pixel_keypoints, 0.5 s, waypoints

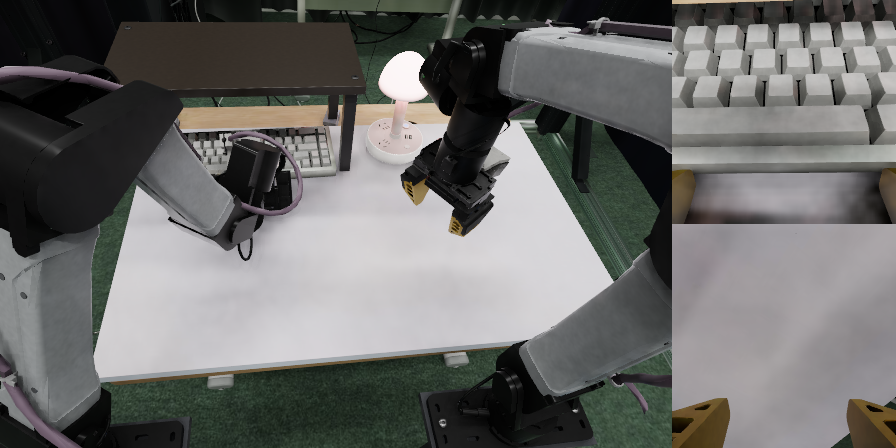R 147 -19 582, -7 60 80, 66 63 -41, 60. L -159 -75 732, -16 -34 93, 99 -8 14, 93. Camera 558, 6 -60 -79

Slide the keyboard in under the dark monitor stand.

R627388500579455502623508498 L409442539445418533382421536
